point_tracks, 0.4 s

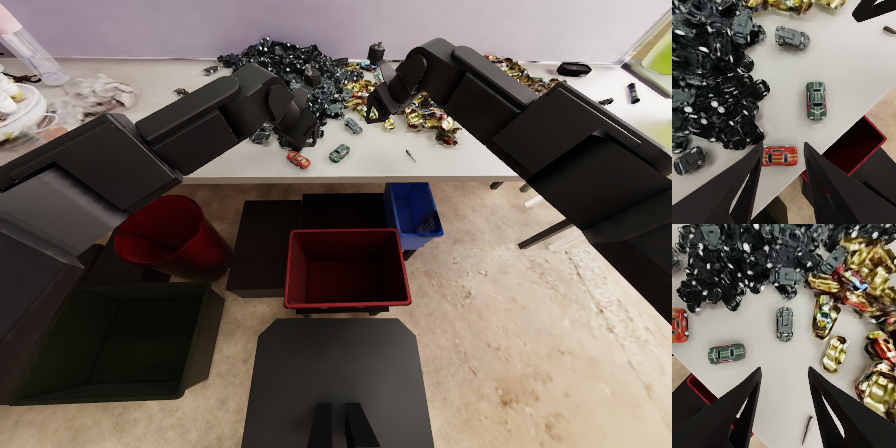R 104 -281 549, -37 10 92, 73 -58 36, 53. L -74 -210 520, 28 9 95, 76 58 -28, 45. Base. Camera 424, 2 -49 -87
0: (408.2, 81.5, 0.438)
1: (366.6, 120.7, 0.536)
2: (385.6, 109.4, 0.562)
10: (279.1, 107.9, 0.405)
11: (315.5, 144.2, 0.510)
12: (296.1, 131.8, 0.529)
base: (0.000, 0.000, 0.000)

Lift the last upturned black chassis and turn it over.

0: (396.0, 84.7, 0.460)
1: (357.9, 121.7, 0.557)
2: (377.0, 110.5, 0.584)
10: (278.9, 108.2, 0.403)
11: (316.1, 144.8, 0.508)
12: (296.4, 132.1, 0.527)
base: (0.000, 0.000, 0.002)
